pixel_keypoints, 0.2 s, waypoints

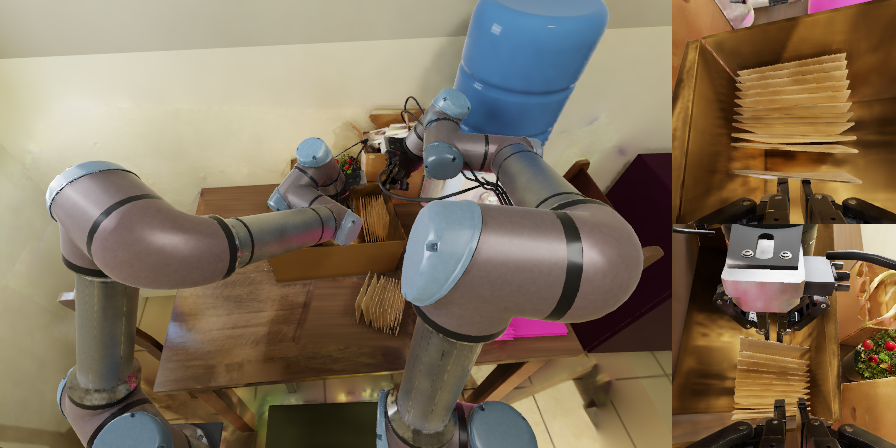R 141 -107 989, -34 48 81, -9 -87 48, 11. L 41 -32 1064, 31 43 85, 9 87 -48, 12. Camera 897, -2 -64 -77

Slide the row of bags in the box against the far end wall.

R571405501551451501549437501 L500451494513491493512474497
